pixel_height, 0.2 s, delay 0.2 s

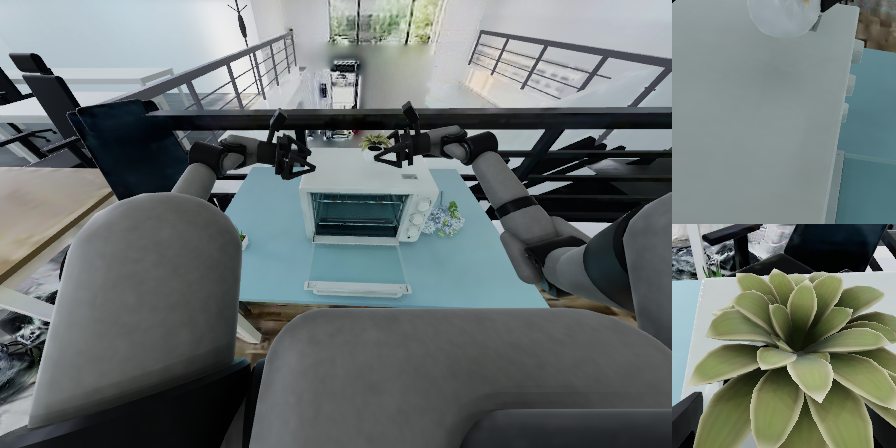R 121 285 550, -95 27 14, 14 0 99, 61. L -78 286 513, 94 29 19, 21 -3 -98, 90. Base. Camera 642, -1 73 68, 100 1 0

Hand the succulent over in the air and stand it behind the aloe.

R377152361501494500496 L325156360501513500501 B500500500
